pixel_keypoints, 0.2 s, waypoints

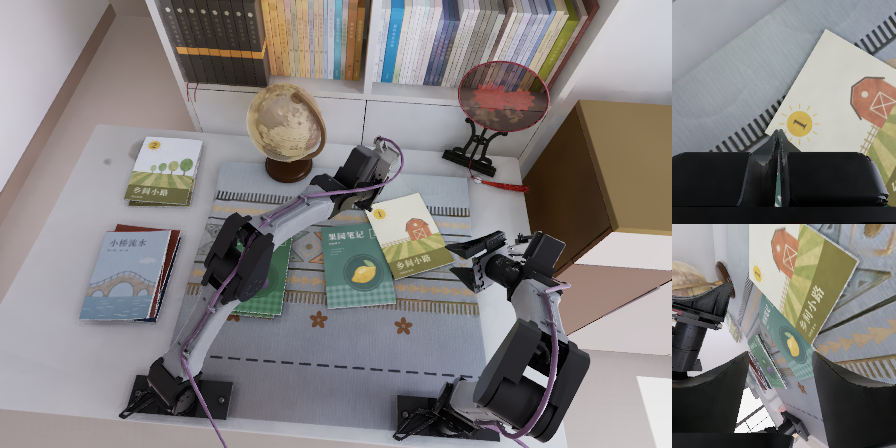R 271 77 943, -38 -31 87, 29 85 43, 61. L 93 -72 1071, 49 -16 86, 75 57 -32, 0. Camera 966, 2 -50 -87

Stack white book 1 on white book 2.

R649595547612537535615574537 L513477524536472522531466522
